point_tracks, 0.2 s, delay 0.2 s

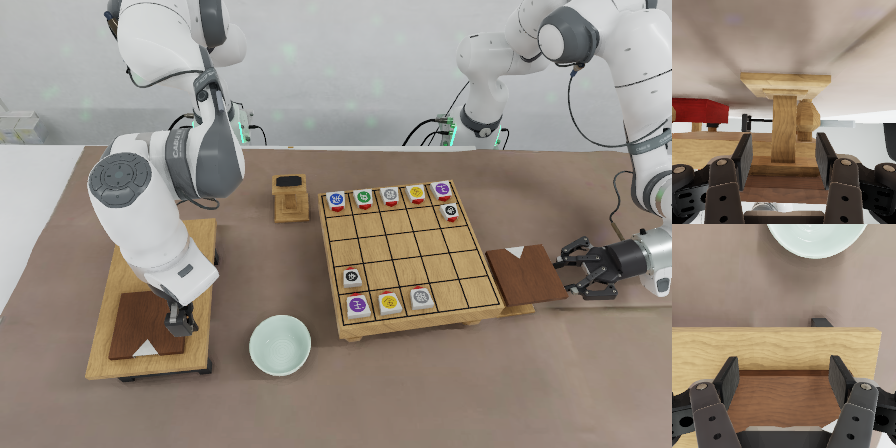R -253 151 766, -1 59 81, 11 80 -59, 71. L 465 116 920, -93 31 21, 15 82 -55, 51. Camera 873, 2 -59 -81
0: (173.6, 276.0, 0.669)
1: (195.4, 286.8, 0.792)
2: (190.9, 333.8, 0.739)
10: (615.1, 262.2, 0.894)
11: (562.3, 293.8, 0.900)
12: (548.1, 264.2, 0.939)

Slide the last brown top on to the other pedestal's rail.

0: (173.1, 276.5, 0.667)
1: (194.7, 287.0, 0.791)
2: (190.4, 334.0, 0.738)
10: (615.2, 262.0, 0.894)
11: (562.6, 293.9, 0.900)
12: (548.1, 264.0, 0.939)
